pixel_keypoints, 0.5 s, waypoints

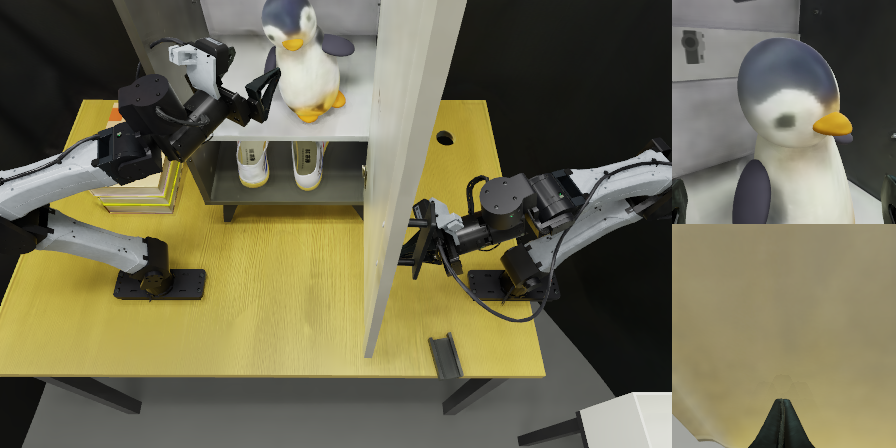R 103 52 753, -92 32 22, -18 -85 50, 0. L -137 -255 741, 56 -76 33, 82 46 -33, 94. Camera 998, 0 -51 -86

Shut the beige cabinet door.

R636512496564554496561538496 L362357486444307488392264492
